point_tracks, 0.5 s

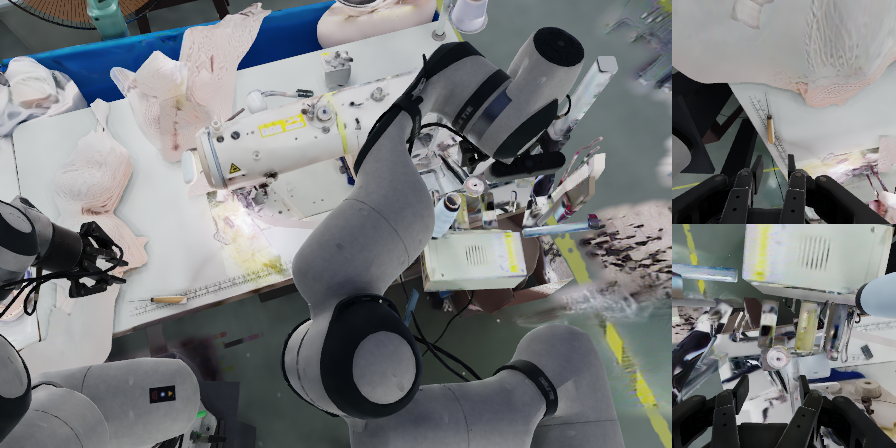R 279 -110 1061, -2 34 94, -98 16 -8, 60. L -396 87 1045, 44 34 83, 1 -93 37, 31. Camera 1139, 2 -37 -93
0: (505.5, 133.1, 0.948)
1: (506.8, 161.7, 1.064)
2: (465.4, 168.3, 1.058)
10: (64.3, 252.2, 0.945)
11: (121.2, 258.5, 1.054)
12: (117.0, 285.1, 1.035)

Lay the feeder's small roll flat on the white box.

0: (502.0, 139.3, 0.967)
1: (503.7, 166.9, 1.083)
2: (463.0, 173.3, 1.076)
10: (64.3, 252.3, 0.945)
11: (121.2, 258.6, 1.054)
12: (117.0, 285.1, 1.035)
